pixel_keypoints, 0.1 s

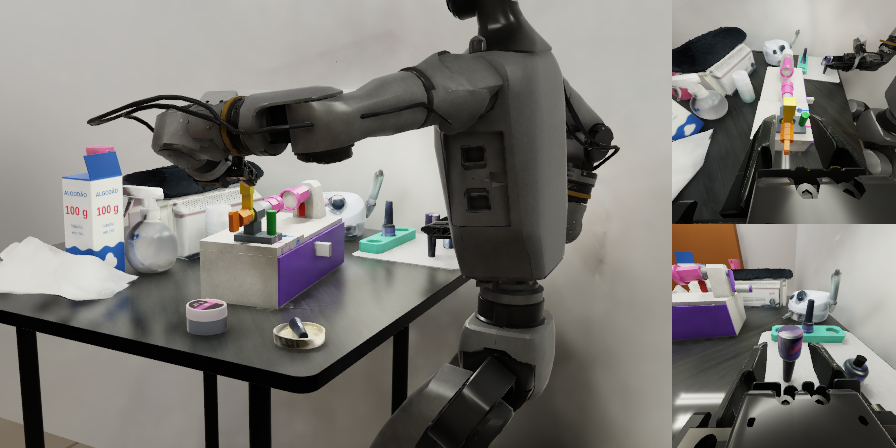R 168 6 1361, -88 0 48, 47 -17 86, 47. L -129 -60 1054, 29 24 93, 95 4 -31, 35. Camera 340, 1 -98 -21

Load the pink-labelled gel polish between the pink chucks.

R664505500591510502603500498 L364390500425434499384433501
